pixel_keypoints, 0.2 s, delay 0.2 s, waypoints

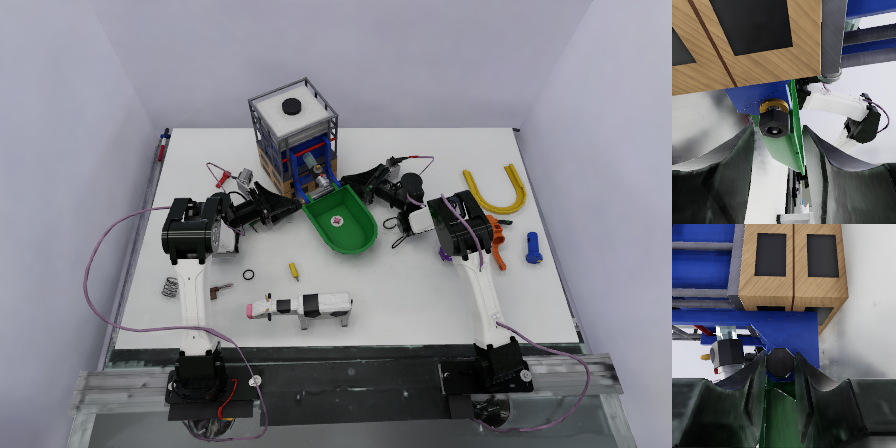R 32 -123 1152, -82 -50 27, -2 51 86, 22. L -121 -53 1102, 85 -44 28, 10 -39 -92, 40. Camera 981, 2 -52 -86

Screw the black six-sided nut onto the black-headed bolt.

R547467500512433508511439492 L417500502457464507457477499
